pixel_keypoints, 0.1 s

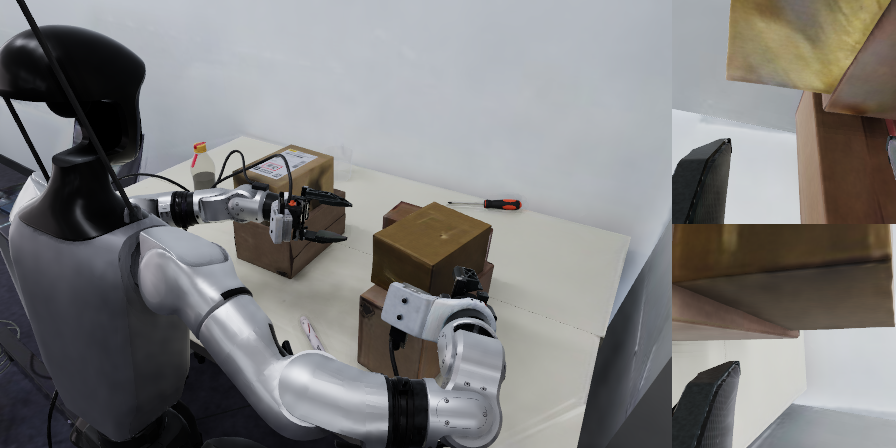R 153 87 621, 12 -24 96, 21 -94 -26, 52. L 11 -4 803, 97 20 -15, -14 92 36, 53. Camera 595, 1 -86 -51

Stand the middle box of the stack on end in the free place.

R621662479601633485616551479 L424463504488515504495450505
